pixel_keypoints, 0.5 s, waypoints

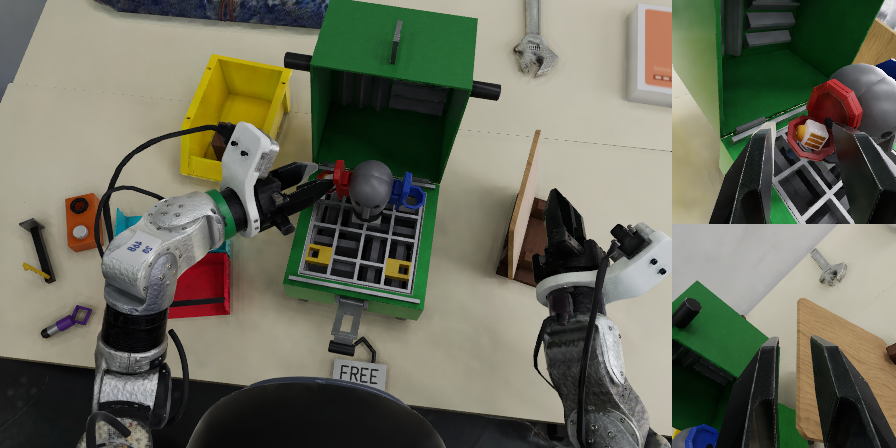R 232 -20 547, 12 -83 54, 69 46 56, 14. L -21 -55 608, 79 -38 49, 62 55 -57, 30. Camera 683, 0 -40 -92

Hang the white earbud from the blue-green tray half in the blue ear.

R736629500715460502728480497 L324470414440463455415415449
